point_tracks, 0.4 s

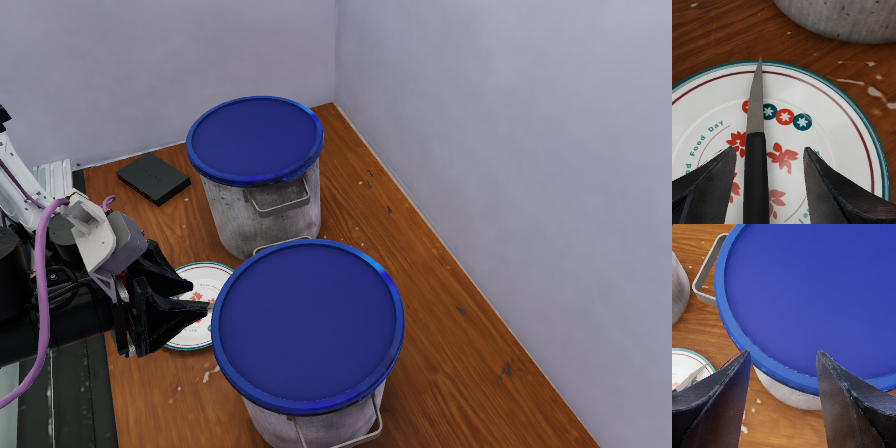R -169 84 527, 79 -24 56, 57 62 -55, 40. L -288 129 842, 97 26 4, -17 73 -66, 40. Camera 786, 0 -66 -75
0: (74.4, 335.3, 0.460)
1: (180.1, 279.1, 0.543)
2: (200.3, 315.5, 0.511)
10: (116.7, 277.3, 0.837)
11: (173.9, 307.5, 0.822)
12: (186.6, 280.7, 0.861)

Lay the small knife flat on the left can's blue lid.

0: (74.4, 335.4, 0.460)
1: (180.2, 279.2, 0.543)
2: (200.3, 315.5, 0.511)
10: (117.6, 275.6, 0.841)
11: (177.3, 302.4, 0.832)
12: (187.7, 275.5, 0.870)
